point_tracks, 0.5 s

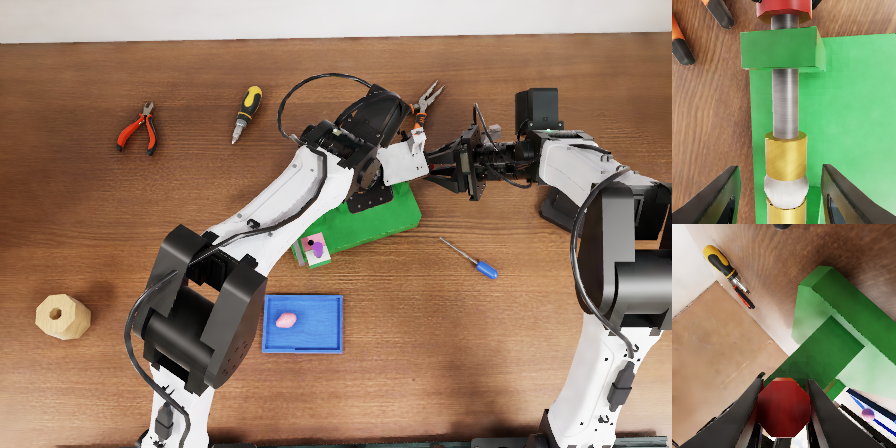R 140 -93 893, -89 1 46, 23 88 41, 22. L 50 -69 874, 18 3 98, 31 95 -9, 42. Camera 883, -1 -36 -93
0: (499.8, 161.5, 0.838)
1: (421.1, 153.9, 0.885)
2: (425.4, 178.3, 0.902)
10: (357.1, 170.6, 0.756)
11: (374.2, 198.7, 0.872)
12: (361.9, 161.7, 0.877)

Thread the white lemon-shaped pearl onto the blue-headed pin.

0: (499.8, 161.7, 0.838)
1: (421.9, 158.2, 0.888)
2: (424.7, 174.4, 0.899)
10: (356.1, 174.2, 0.762)
11: (373.0, 202.0, 0.877)
12: (360.8, 165.3, 0.883)
